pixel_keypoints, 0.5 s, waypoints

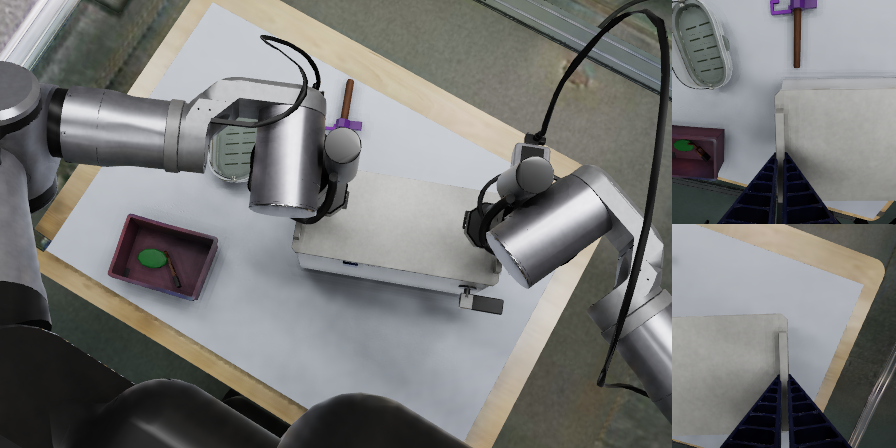R 223 17 963, 4 -1 100, 98 17 -4, 8. L -45 -28 972, 1 11 99, 99 17 -3, 8. Camera 1125, 0 -20 -98

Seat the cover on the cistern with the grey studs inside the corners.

R683538508657524507671527507 L459463508473478507459474507
